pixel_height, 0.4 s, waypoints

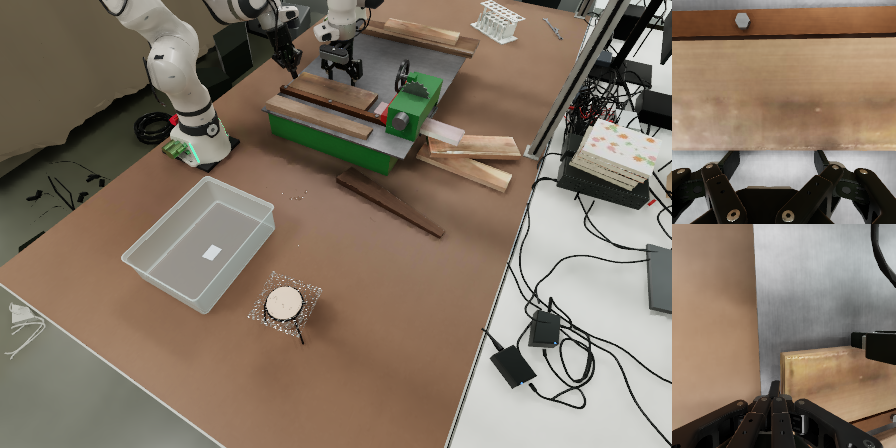R -159 739 1225, 29 95 -15, 82 -32 -46, 0. L 12 757 1190, 0 100 0, -88 0 48, 87. Camera 868, -1 80 60, 100 1 0

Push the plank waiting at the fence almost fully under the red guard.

R305079122500498502501 L342088109500501500501
